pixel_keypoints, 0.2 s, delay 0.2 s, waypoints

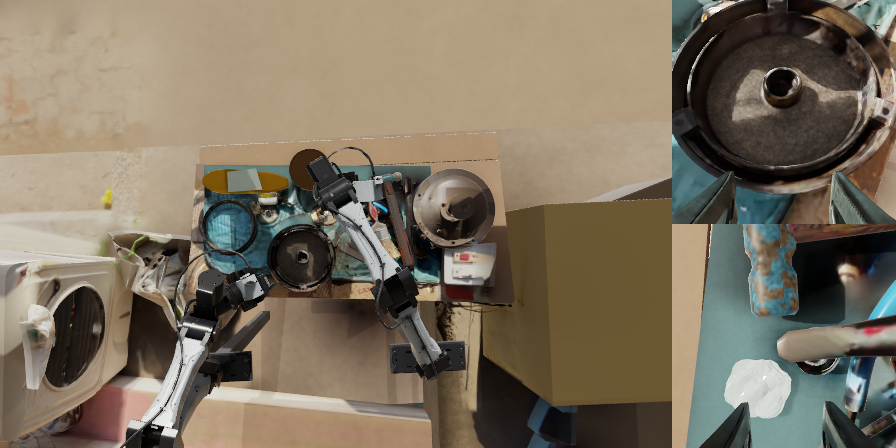R 49 -95 1212, 28 -19 94, 19 97 14, 35. L -183 141 1159, 68 -35 64, 48 87 -4, 46. Camera 1259, 0 -5 -100

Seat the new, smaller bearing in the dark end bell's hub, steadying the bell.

R510454523520439524523463519 L393611500436594500426565500
